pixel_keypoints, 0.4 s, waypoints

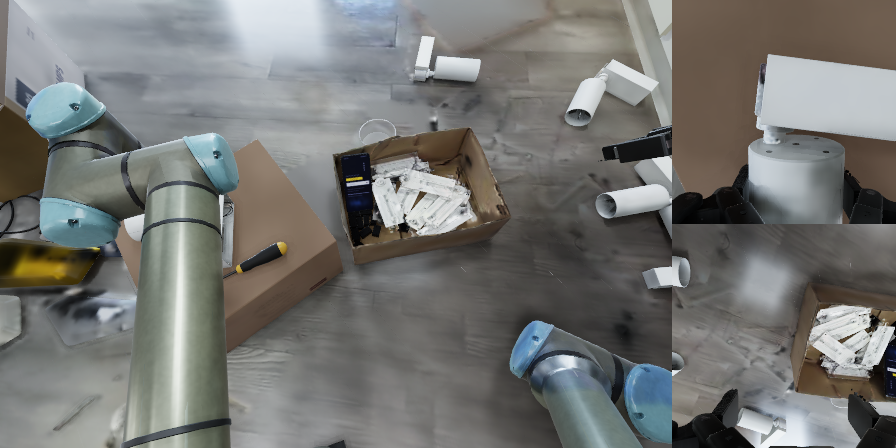R 460 -124 505, -10 -5 99, -95 32 -8, 88. L -312 -20 679, 8 39 92, 20 90 -39, 69. Camera 862, -8 -38 -92

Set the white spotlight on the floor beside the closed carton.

L348448251387516305382481287
